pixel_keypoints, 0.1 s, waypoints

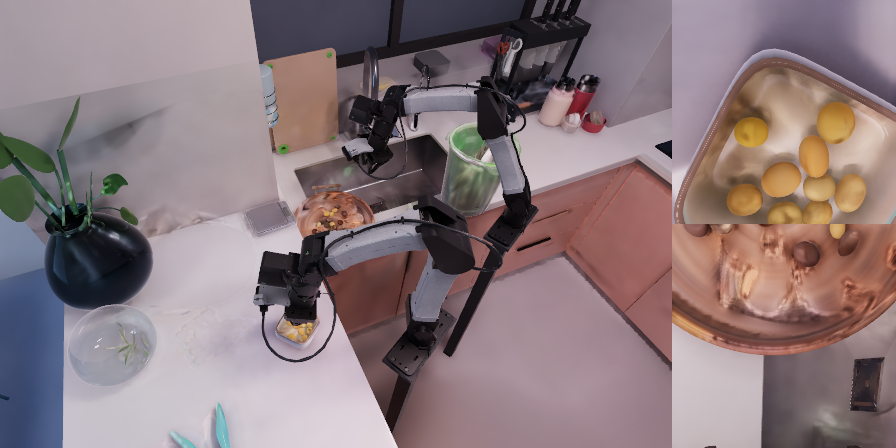R 99 -178 1279, -22 60 77, -43 -77 48, 36. L -94 215 965, -22 63 75, -3 -77 64, 29. Camera 969, 0 -65 -76

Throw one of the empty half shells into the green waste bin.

R518410547518457549507446539 L469588478462615481462644480
